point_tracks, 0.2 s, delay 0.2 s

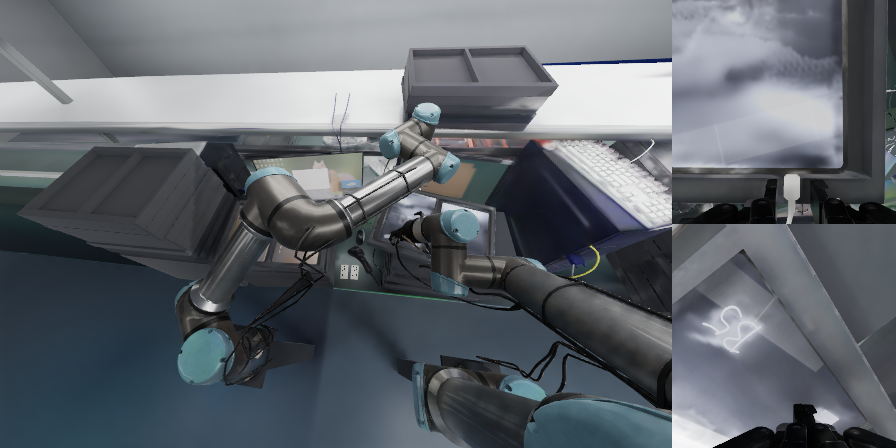R 216 37 744, -20 11 97, -83 50 -23, 1. L 294 -160 847, 9 53 85, -92 -27 27, 28. Camera 1033, -9 -53 -85
0: (413.2, 231.5, 0.627)
1: (396.7, 232.4, 0.746)
2: (392.4, 235.3, 0.741)
10: (412.3, 163.7, 0.745)
11: (400.0, 184.6, 0.853)
12: (411.7, 187.2, 0.840)

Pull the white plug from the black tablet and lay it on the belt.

0: (413.2, 231.5, 0.628)
1: (396.6, 232.5, 0.747)
2: (392.4, 235.3, 0.742)
10: (412.3, 164.4, 0.747)
11: (400.0, 185.3, 0.855)
12: (411.5, 187.8, 0.842)
